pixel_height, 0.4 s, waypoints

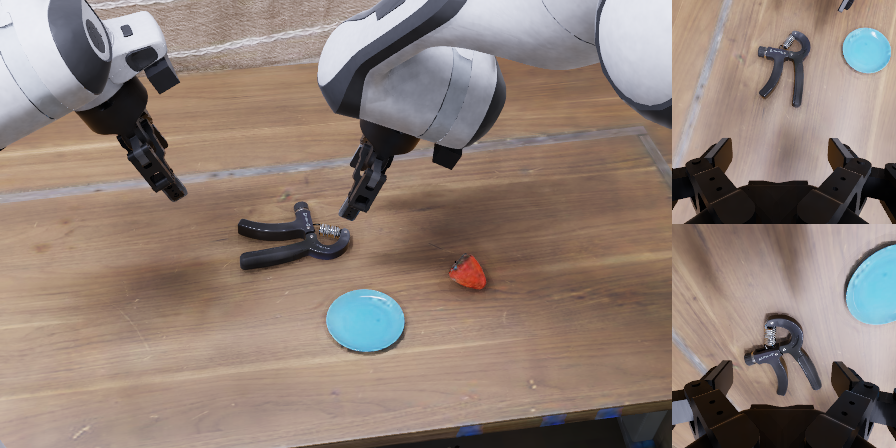R 22 737 783, -36 93 8, -17 3 -99, 85. L -201 671 746, 34 93 14, 38 0 -93, 85. Camera 854, 0 72 70, 100 0 0

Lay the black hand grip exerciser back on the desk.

R353189115500500499500 L168169183500500500501
